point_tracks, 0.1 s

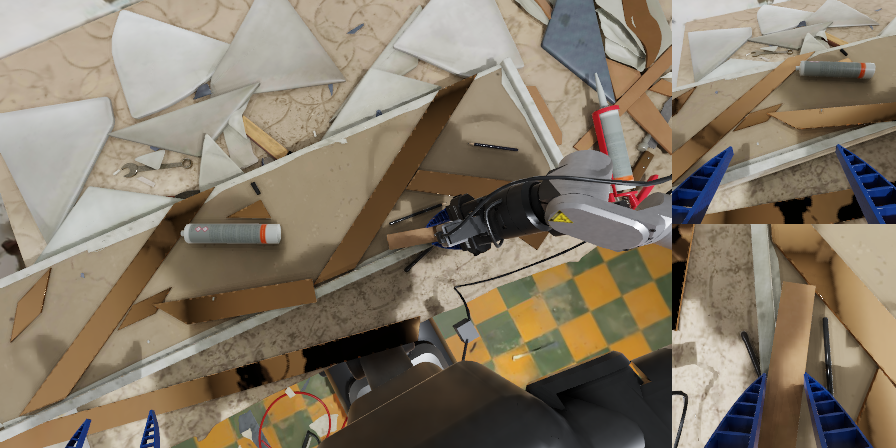R 229 22 672, -46 24 86, -34 -94 8, 37. L -363 336 489, -11 -75 66, 99 -12 3, 102. Camera 795, 0 -10 -100
0: (481.4, 220.7, 0.569)
1: (439.9, 245.2, 0.670)
2: (430.9, 222.1, 0.674)
10: (86.9, 526.9, 0.410)
11: (155.9, 419.4, 0.491)
12: (82.1, 429.8, 0.487)

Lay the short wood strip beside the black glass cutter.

0: (505.5, 244.4, 0.566)
1: (459.1, 260.7, 0.668)
2: (454.9, 252.8, 0.669)
